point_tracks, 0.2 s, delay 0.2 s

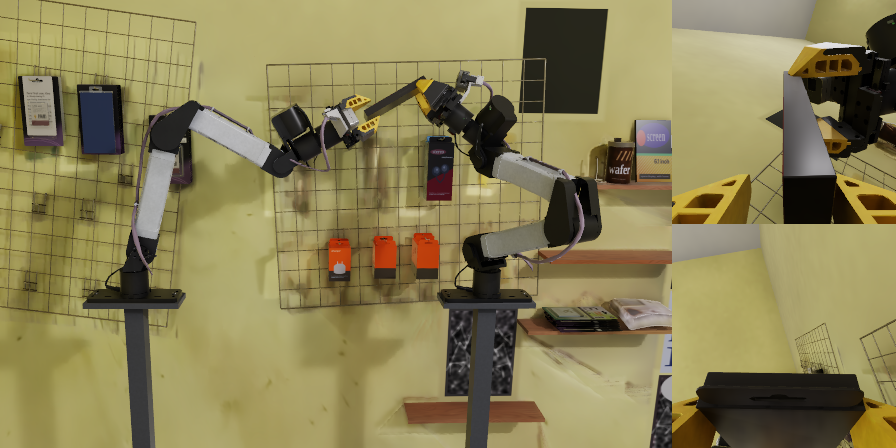R 194 -307 1430, -78 -63 7, 4 6 100, 65. L 79 -258 1428, 87 -49 -3, 49 87 -8, 39. Camera 667, 1 -98 -21
0: (462.4, 121.7, 1.421)
1: (422.6, 84.1, 1.388)
2: (419.2, 94.2, 1.472)
10: (324.7, 136.9, 1.432)
11: (376.9, 121.9, 1.426)
12: (364.1, 99.7, 1.431)

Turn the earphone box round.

0: (462.4, 121.6, 1.421)
1: (422.4, 84.6, 1.393)
2: (419.5, 93.5, 1.467)
10: (326.4, 138.8, 1.431)
11: (374.7, 117.2, 1.429)
12: (369.7, 108.6, 1.431)
